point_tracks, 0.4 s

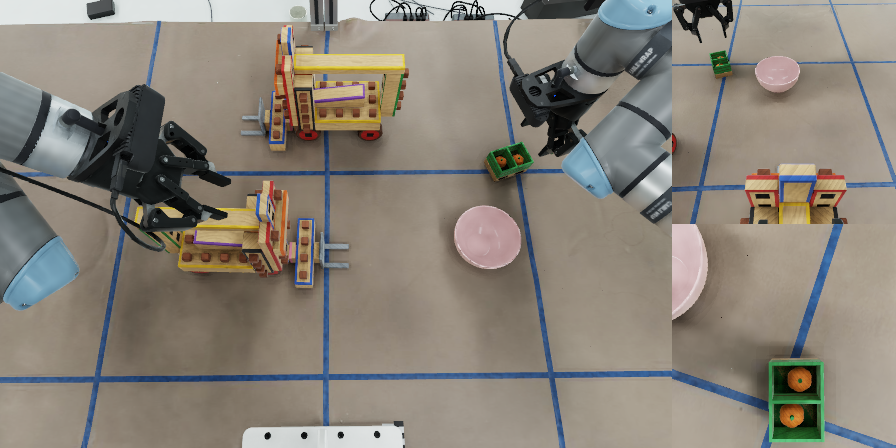R 375 -162 815, 0 35 94, -33 -88 33, 66. L -155 -35 575, 64 28 71, -2 94 -34, 46. Camera 805, 0 -35 -94
0: (567.3, 97.7, 0.703)
1: (546.7, 156.7, 0.801)
2: (524.8, 119.2, 0.829)
10: (130.5, 163.7, 0.489)
11: (216.5, 221.0, 0.564)
12: (222.2, 175.1, 0.586)

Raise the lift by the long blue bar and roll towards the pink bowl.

0: (544.2, 116.7, 0.740)
1: (526.8, 170.3, 0.838)
2: (506.9, 134.2, 0.866)
10: (167.9, 168.0, 0.494)
11: (249.1, 223.2, 0.569)
12: (252.9, 177.3, 0.591)
